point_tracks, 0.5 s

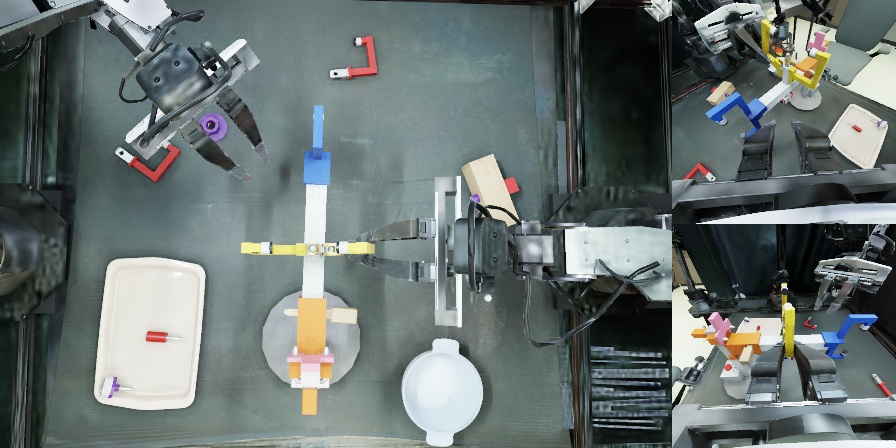R 26 28 477, -98 0 22, 2 -100 8, 9. L -94 -68 493, 56 68 48, -74 66 -7, 22. Camera 699, 5 -7 -100
0: (473.7, 250.6, 0.451)
1: (359.1, 262.7, 0.476)
2: (359.5, 236.1, 0.478)
10: (175.2, 74.6, 0.436)
11: (238.8, 176.0, 0.492)
12: (266.8, 151.9, 0.495)

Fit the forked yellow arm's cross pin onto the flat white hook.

0: (469.4, 254.5, 0.479)
1: (359.9, 259.2, 0.484)
2: (360.6, 241.2, 0.485)
10: (175.0, 74.9, 0.436)
11: (238.4, 176.4, 0.492)
12: (266.8, 151.9, 0.495)
